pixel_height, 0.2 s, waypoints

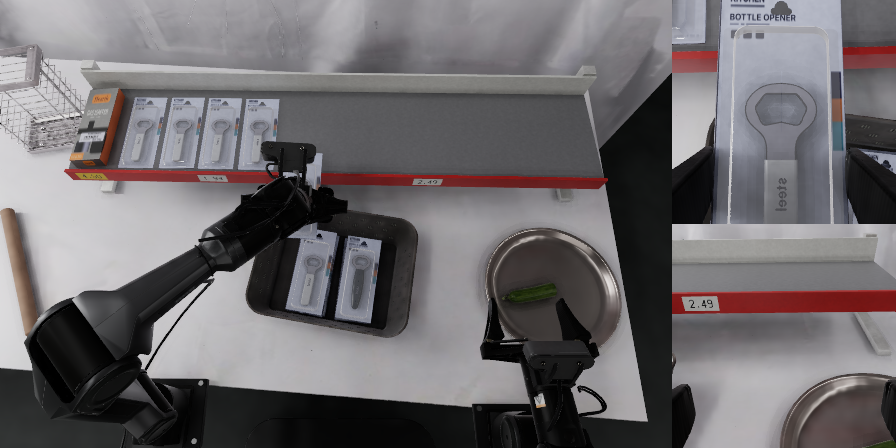R 289 701 162, 1 20 98, 100 -1 0, 98. L -72 690 342, 1 88 48, 100 3 -6, 67. Camera 881, -1 92 40, 100 1 0

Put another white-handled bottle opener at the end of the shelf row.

R527308179 L300185191501499498494
